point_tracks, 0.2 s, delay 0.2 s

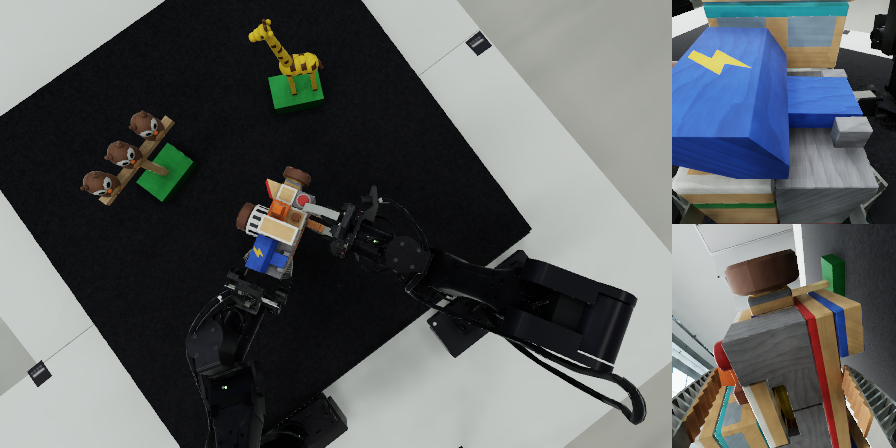R -44 -9 653, -92 -39 9, -4 32 95, 82. L -119 65 660, 36 -86 37, 92 38 -1, 62. Camera 833, 0 -6 -100
0: (372.0, 244.5, 0.642)
1: (311.5, 209.1, 0.605)
2: (312.8, 227.4, 0.701)
10: (243.5, 320.0, 0.615)
11: (292.7, 267.0, 0.660)
12: (252.2, 250.3, 0.660)

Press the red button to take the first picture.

0: (372.0, 244.4, 0.640)
1: (311.8, 209.5, 0.607)
2: (312.6, 226.0, 0.694)
10: (243.9, 320.0, 0.615)
11: (289.0, 265.5, 0.658)
12: (259.1, 252.4, 0.659)
